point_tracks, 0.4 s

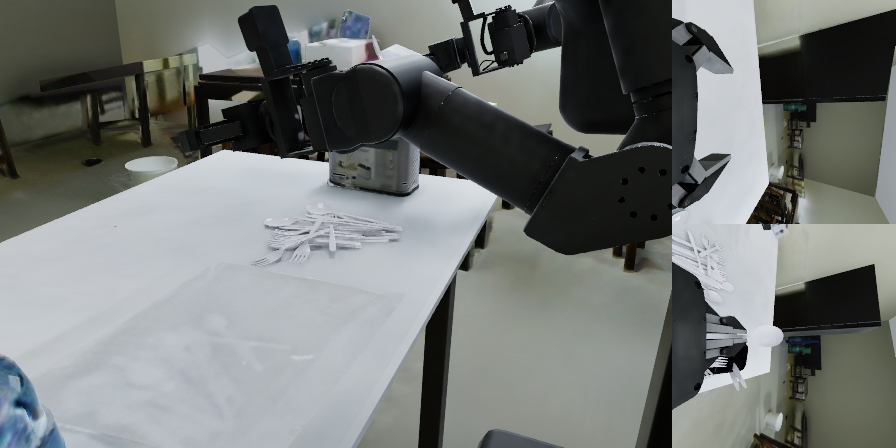R 107 -282 1118, -92 21 32, 24 -33 91, 7. L -172 -120 816, -77 7 63, 58 -31 75, 107. Camera 392, 0 -93 -37
0: (457.7, 52.0, 1.079)
1: (392.5, 72.5, 1.105)
2: (394.8, 71.0, 1.130)
10: (271.4, 119.3, 0.740)
11: (241.3, 126.0, 0.863)
12: (171.7, 145.1, 0.768)

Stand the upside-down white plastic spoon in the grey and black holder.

0: (475.0, 73.7, 1.119)
1: (409.8, 79.8, 1.142)
2: (411.3, 78.7, 1.160)
